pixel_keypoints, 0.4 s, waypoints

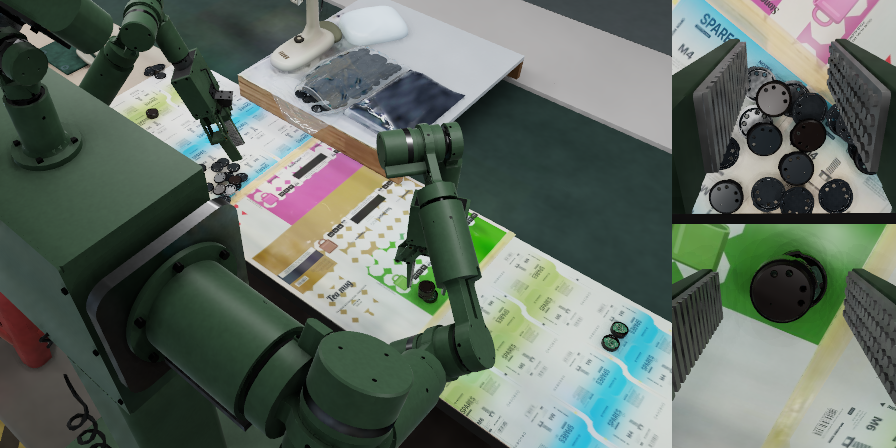R 168 109 1227, 0 67 74, 96 20 -18, 56. L -207 -158 1377, 34 64 69, 0 74 -67, 37. Camera 1022, 0 -67 -74

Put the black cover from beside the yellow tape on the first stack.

R599516489569573491616588489 L373320500399401498402371501
